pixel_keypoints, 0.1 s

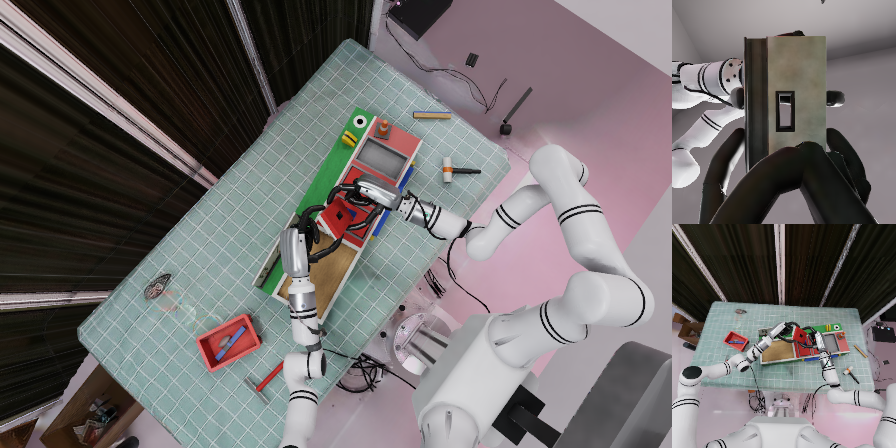R 10 -22 892, -81 57 -9, -56 -81 -16, 63, tips -27 82 133, -44 133 153, -31 77 82, -45 76 74, -65 69 67. L -12 -1 867, 83 -55 -10, -56 -81 -17, 63, tips 24 85 130, 45 137 147, 39 79 96, 49 70 65, 58 73 48. Camera 1123, -1 -15 -99

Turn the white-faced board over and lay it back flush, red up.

R547441500509495496500476504l500500500 L450544500489487504500512496t500500500i500500500r500500500
